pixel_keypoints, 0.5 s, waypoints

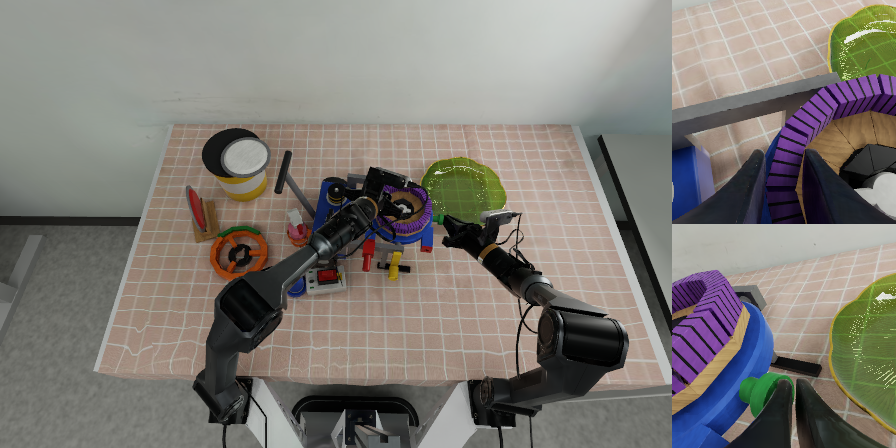R 283 -9 923, -46 -55 69, 87 -15 46, 2. L 111 -73 912, 36 -29 89, 90 36 -24, 20. Camera 947, -2 -47 -88

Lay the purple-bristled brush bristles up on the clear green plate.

R646537501606497498614494502 L537486490544465500537463492
